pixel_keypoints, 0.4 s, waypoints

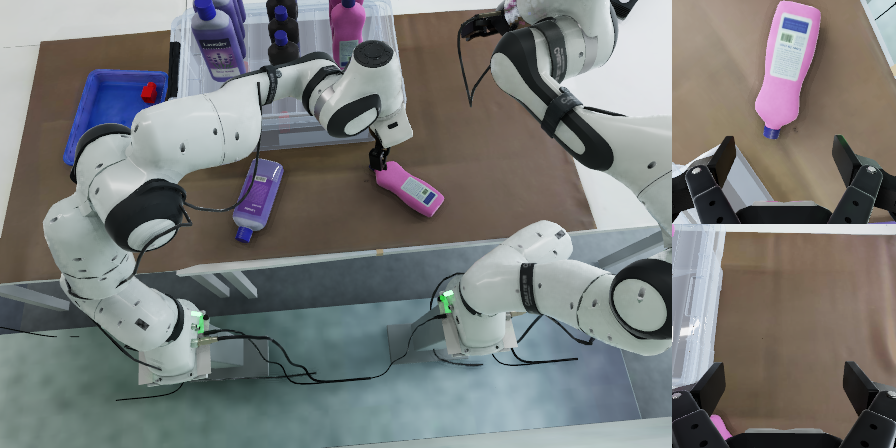R 326 -407 928, -7 -16 98, 99 -11 5, 88. L 133 -174 1060, 20 35 91, -43 87 -24, 87. Camera 1110, -1 -35 -94

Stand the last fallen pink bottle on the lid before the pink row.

R676193500626222500674215500 L552355508546425506565369507
